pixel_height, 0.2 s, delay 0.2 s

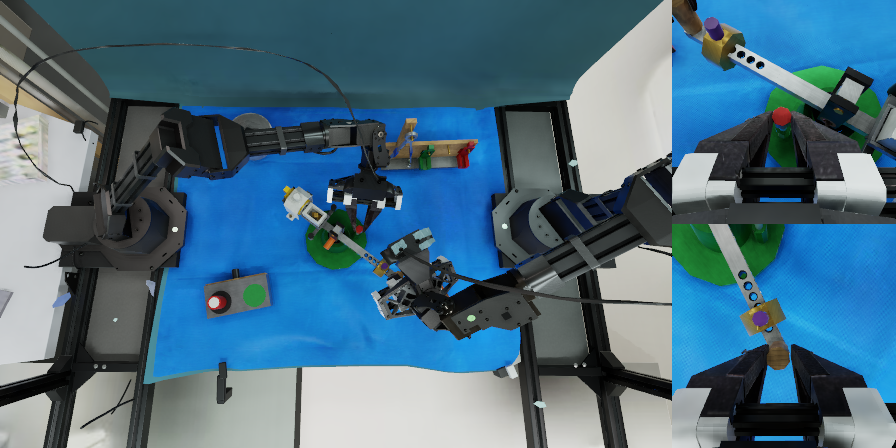R 139 660 51, -19 91 38, 89 0 46, 18. L 63 682 154, -8 64 -77, -99 0 11, 15. Camera 772, 2 97 23, 100 -2 0

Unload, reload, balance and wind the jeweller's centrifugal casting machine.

R398274111500500500486 L360227095500500500490
